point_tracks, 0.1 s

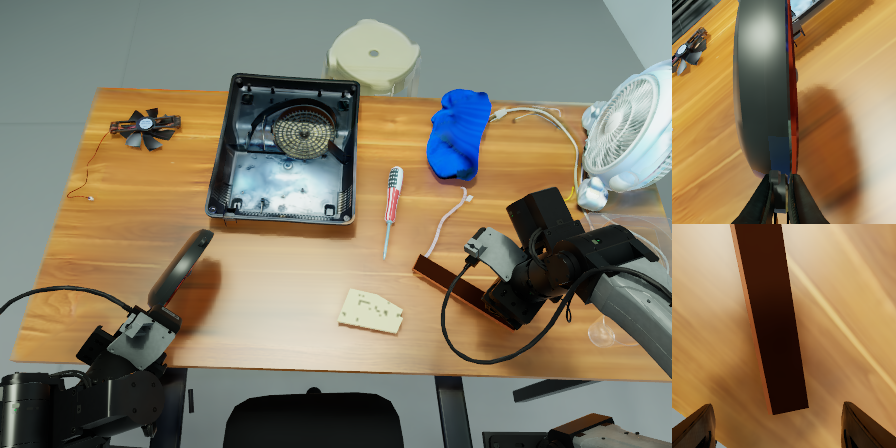R 267 110 751, -8 30 95, 67 -69 27, 64. L -270 137 685, 12 -52 85, 77 58 25, 9. Camera 818, 4 -45 -89
0: (540.8, 278.5, 0.637)
1: (488.7, 312.6, 0.739)
2: (518.7, 274.0, 0.762)
10: (106.0, 385.1, 0.583)
11: (158.6, 323.9, 0.688)
12: (141.1, 313.2, 0.681)

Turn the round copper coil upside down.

0: (540.7, 278.5, 0.637)
1: (488.5, 312.7, 0.739)
2: (518.8, 273.8, 0.762)
10: (100.3, 383.4, 0.595)
11: (136.7, 317.9, 0.698)
12: (126.0, 310.2, 0.689)
